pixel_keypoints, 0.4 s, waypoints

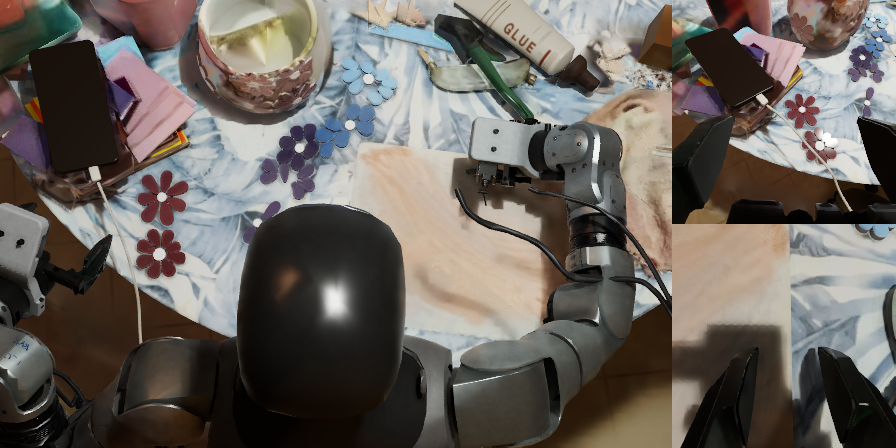R 177 -87 1080, -59 -3 81, 15 -99 7, 37. L -276 3 887, 31 -60 74, 92 39 -8, 82. Camera 1053, 0 -23 -97

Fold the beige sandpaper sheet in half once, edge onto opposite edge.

R714395506636430505642368505
